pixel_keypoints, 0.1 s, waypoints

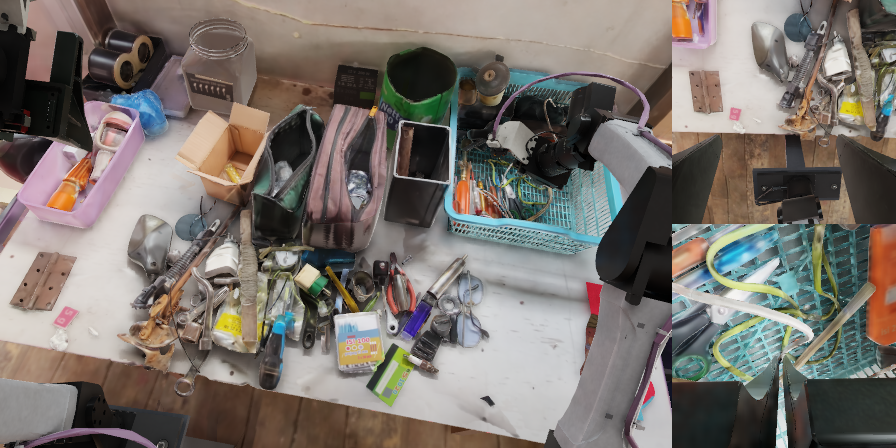R 414 -91 855, -14 11 98, 42 -89 16, 3. L -317 -100 450, 3 2 100, 99 13 -3, 87. Camera 726, 5 -50 -87

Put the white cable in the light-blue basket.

R740413500697440501700430499 L120310500258372500164355500
